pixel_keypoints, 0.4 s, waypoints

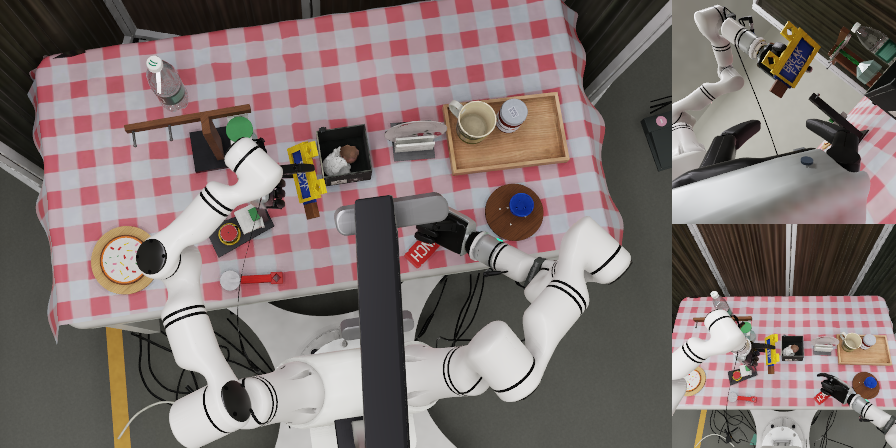R 152 -20 1696, -91 -16 -38, -27 -48 83, 44, tips 2 67 130, 4 132 137, -8 89 82, -26 88 79, -46 93 78. L -65 -99 1612, 84 -20 50, -48 13 87, 62, tips -3 55 133, -3 135 141, 9 85 83, 27 86 78, 45 93 75. Camera 1814, 0 -17 -99

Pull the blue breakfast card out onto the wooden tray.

R584526521551504511536491507l500500500 L461418526508429514518431540t500500500
